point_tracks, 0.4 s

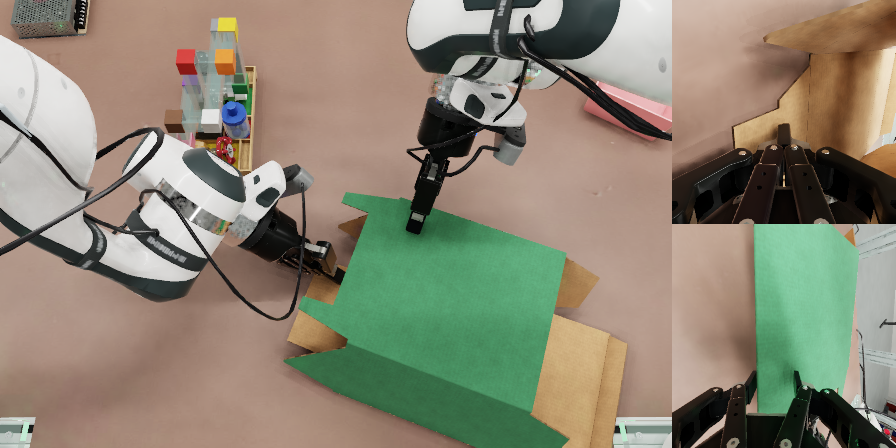R 117 -8 793, -23 85 48, -27 41 -87, 50. L 2 82 856, 72 49 49, 61 -11 -79, 0. Camera 834, 1 -40 -92
0: (443.3, 143.1, 0.736)
1: (419.7, 209.3, 0.823)
2: (413.0, 228.8, 0.762)
10: (278.5, 239.4, 0.797)
11: (341.3, 275.7, 0.848)
12: (333.5, 276.1, 0.864)

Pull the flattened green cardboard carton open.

0: (446.8, 148.9, 0.723)
1: (422.8, 216.4, 0.810)
2: (416.4, 236.3, 0.748)
10: (277.1, 239.9, 0.802)
11: (339.4, 276.1, 0.853)
12: (331.5, 276.5, 0.869)
